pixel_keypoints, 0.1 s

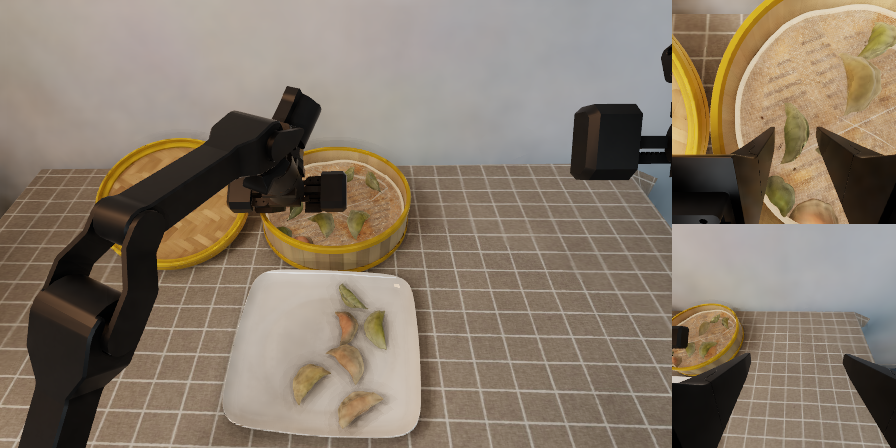R 298 -77 413, 1 -14 99, 100 0 -1, 86. L -71 -30 713, 8 27 96, 100 -1 -8, 38. Camera 545, -3 -69 -72

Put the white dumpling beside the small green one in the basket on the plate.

L445430488474470490444471489
